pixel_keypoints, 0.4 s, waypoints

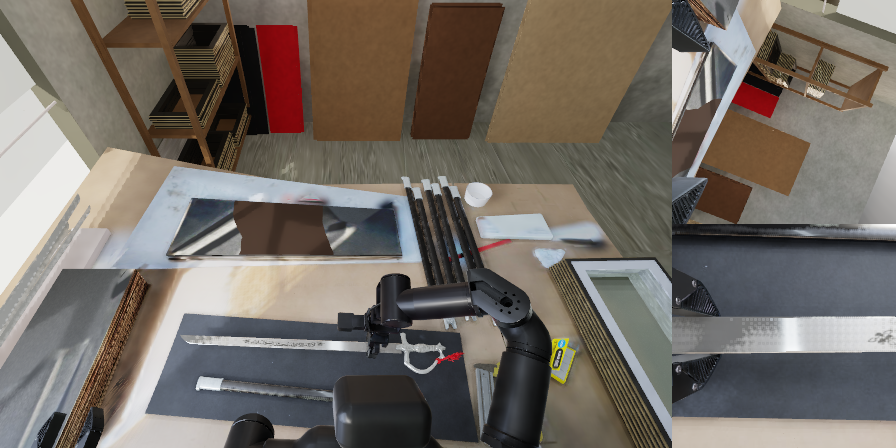R 111 406 1100, -9 63 77, 5 -77 64, 32. L -536 377 709, -1 -76 65, 93 -25 -28, 103. Camera 1185, 0 -65 -76

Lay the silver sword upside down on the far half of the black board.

R541668517534693524534685505 L218864500268761501229770499
